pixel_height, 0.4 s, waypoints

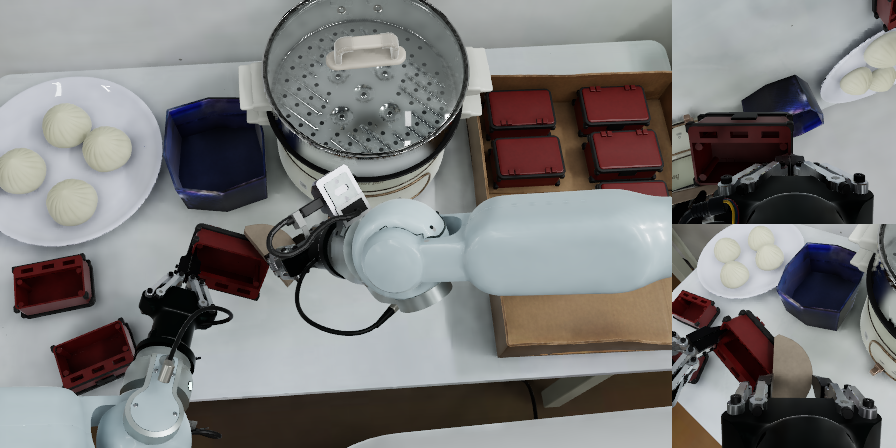R -71 908 349, -46 83 31, 77 20 60, 45. L -190 915 350, 3 43 90, -94 -30 17, 3. Camera 1094, 0 92 39, 100 0 0

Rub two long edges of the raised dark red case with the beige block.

R275250187500500499455 L192250180500500500497
